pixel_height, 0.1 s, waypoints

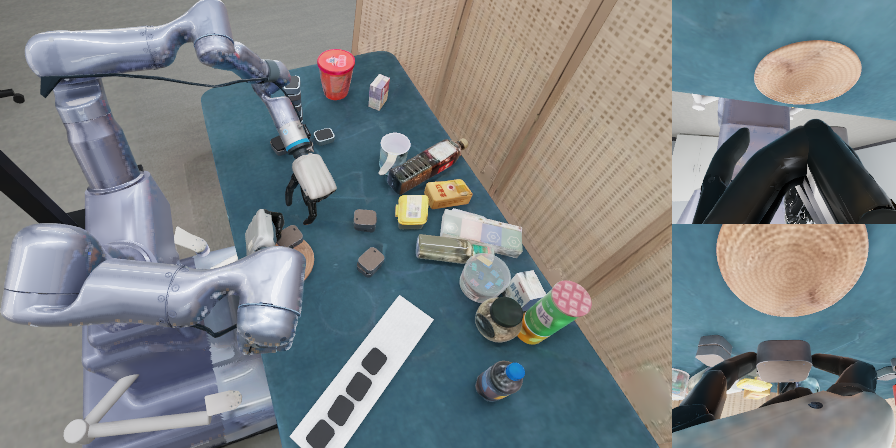R -120 800 457, 48 80 35, -59 0 80, 46, tips 8 92 122, -3 131 144, -13 80 91, -31 83 85, -46 81 73. L -93 796 534, -54 73 -43, 61 -1 -79, 61, tips 14 88 125, 30 139 139, 33 73 86, 42 80 64, 58 79 56. Camera 907, 0 85 53, 100 0 0

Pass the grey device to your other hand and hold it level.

R275237110500502501480i500500500 L294218110501504500508t500501499
